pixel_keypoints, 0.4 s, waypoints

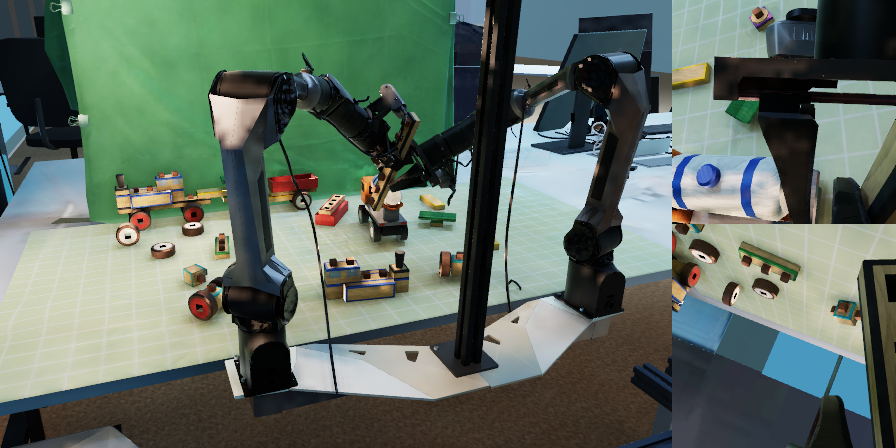R 113 -96 1114, -86 49 13, 28 69 -67, 51. L 117 -132 1076, 63 39 67, 30 67 -68, 31. Camera 499, 0 -93 -36

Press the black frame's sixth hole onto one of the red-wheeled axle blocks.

R620376496562404499576440496 L522353499563408504555390496
